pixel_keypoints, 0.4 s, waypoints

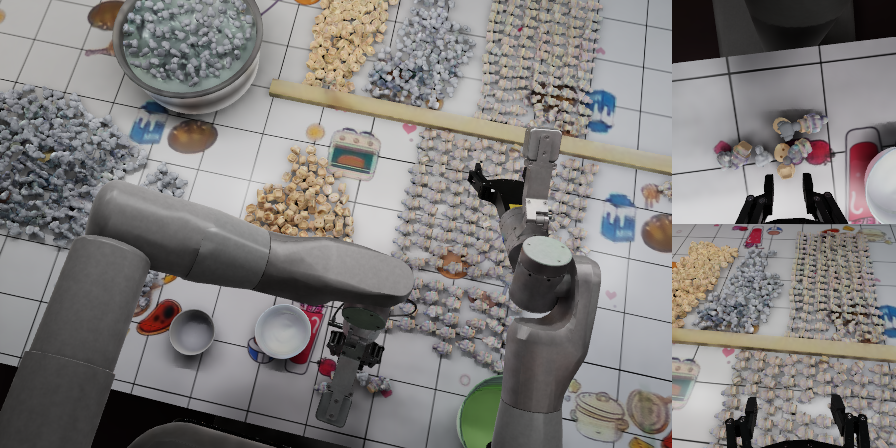R 265 -80 998, 4 -58 82, 100 8 1, 70. L 26 224 1040, -8 53 84, -95 -29 9, 28. Camera 1104, 0 -31 -95

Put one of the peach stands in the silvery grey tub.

L523665533503698530527710530
